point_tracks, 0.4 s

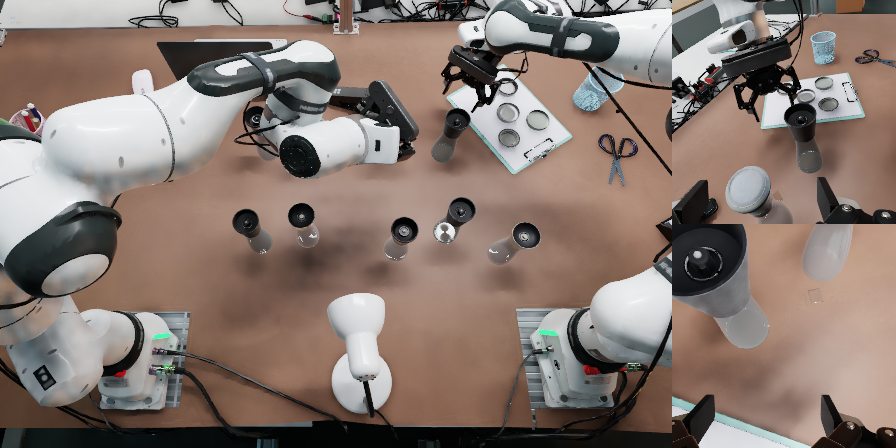R 334 -332 1094, -22 55 81, -77 -60 20, 89. L 142 -220 877, 57 -34 74, 57 82 -6, 89. Camera 1044, -2 -32 -95
0: (480.4, 64.6, 0.997)
1: (474.9, 113.6, 1.083)
2: (441.8, 92.1, 1.105)
10: (373.1, 133.0, 0.787)
11: (415.2, 143.6, 0.873)
12: (386.5, 103.7, 0.880)

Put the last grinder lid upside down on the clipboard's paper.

0: (458.5, 55.4, 1.000)
1: (450.1, 108.0, 1.071)
2: (416.8, 86.0, 1.088)
10: (367.5, 129.7, 0.806)
11: (408.3, 140.3, 0.894)
12: (376.1, 105.6, 0.908)
